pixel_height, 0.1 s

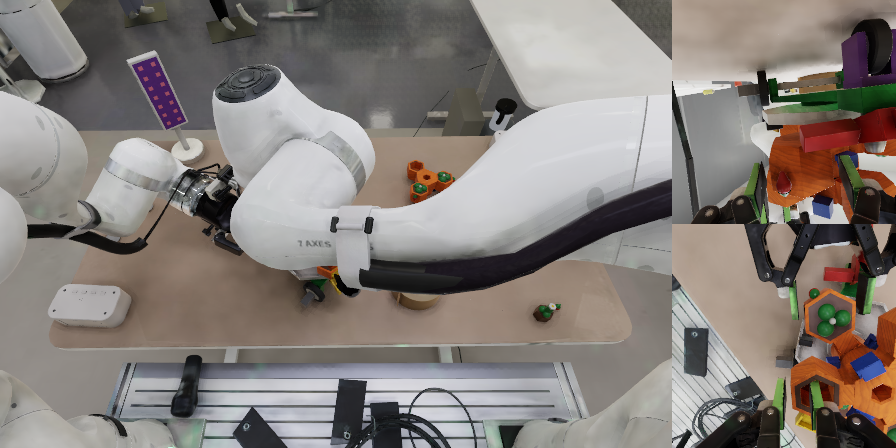R -97 551 320, -1 100 2, 49 -1 87, 25. L -136 614 384, 87 26 -42, 43 0 90, 69. Camera 721, -2 83 56, 100 2 0

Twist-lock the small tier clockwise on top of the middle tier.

R290233214499497500501 L275238107
